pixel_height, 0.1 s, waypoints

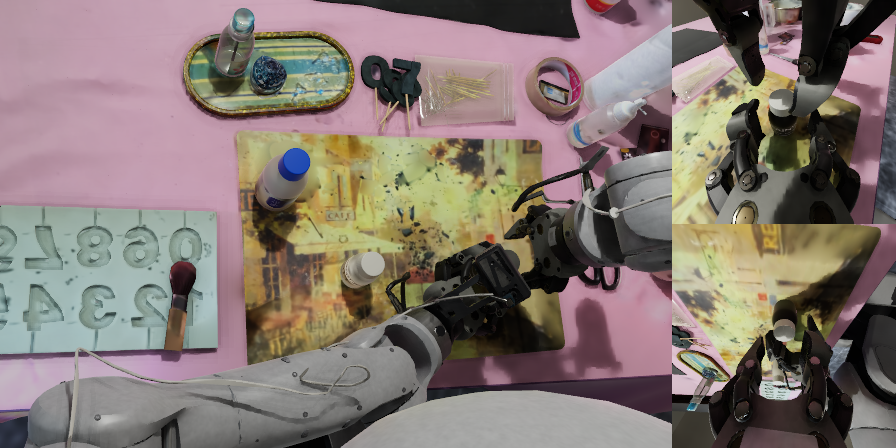R 455 750 158, 0 100 1, 17 1 -99, 50. L 448 793 146, 78 25 57, 59 1 -81, 63. Camera 849, 27 93 23, 96 -28 0

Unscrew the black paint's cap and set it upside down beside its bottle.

R510262082500501500499 L493270042500499499499
